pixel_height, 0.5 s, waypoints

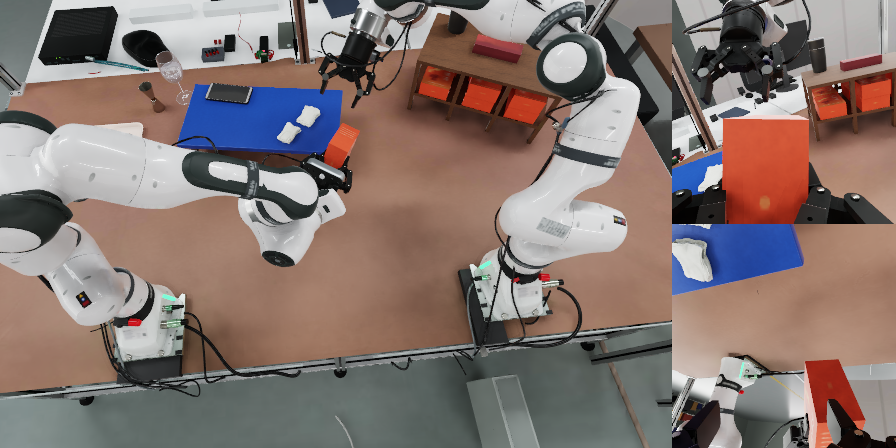R -15 795 752, -41 65 -65, 90 17 -40, 88. L -15 820 589, 34 25 90, 89 22 -40, 50. Camera 1136, -2 90 43, 100 2 0

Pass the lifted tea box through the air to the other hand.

R347135325476495516501 L336156317500500500461
